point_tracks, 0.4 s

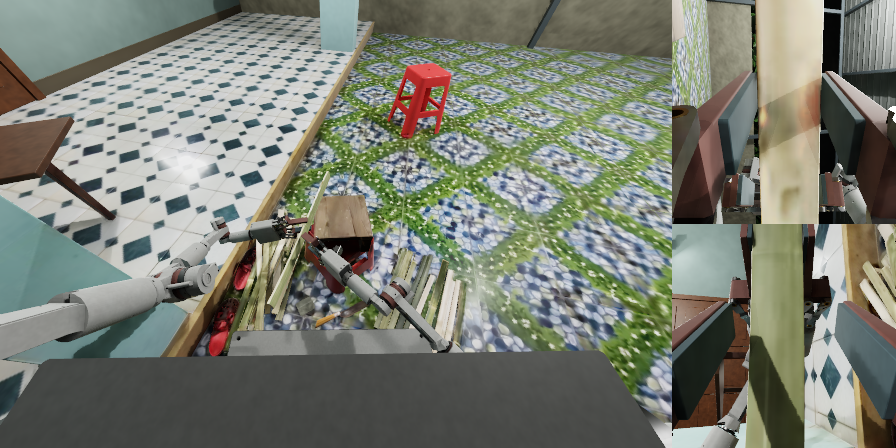R -91 58 751, -64 -45 62, 24 65 72, 55. L -106 2 801, 97 -18 -16, -24 -64 -73, 34. Base. Camera 1095, 2 -61 -79
0: (331.3, 262.1, 0.676)
1: (304.5, 234.7, 0.724)
2: (311.9, 248.4, 0.778)
10: (274.2, 230.3, 0.821)
11: (303.2, 219.4, 0.781)
12: (308.4, 229.3, 0.821)
base: (0.000, 0.000, 0.000)

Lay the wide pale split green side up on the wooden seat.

0: (329.1, 261.4, 0.677)
1: (302.6, 234.0, 0.725)
2: (310.1, 248.0, 0.779)
10: (274.2, 230.4, 0.821)
11: (304.1, 221.1, 0.788)
12: (307.6, 227.7, 0.814)
base: (0.000, 0.000, 0.001)
